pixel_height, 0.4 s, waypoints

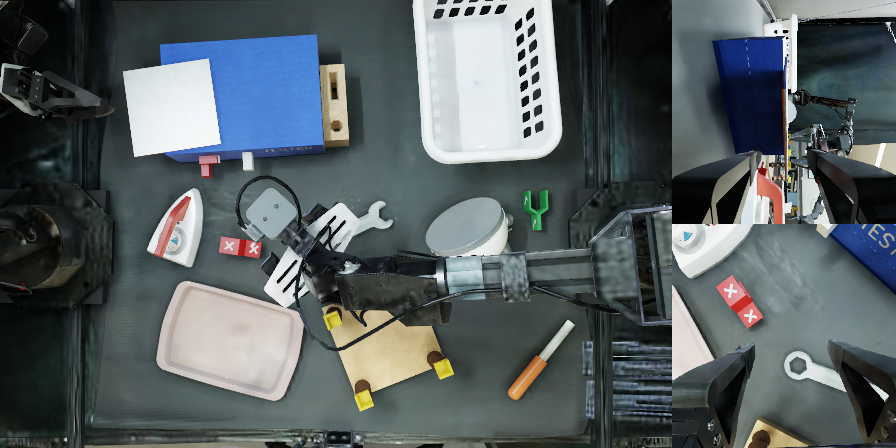R -74 759 12, -42 87 26, 66 9 74, 64. L -364 773 214, 100 3 -9, 3 -100 -2, 38. Camera 857, -1 100 4, 100 1 0

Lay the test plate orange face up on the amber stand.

R290238099500500500500 L097105103499503498516
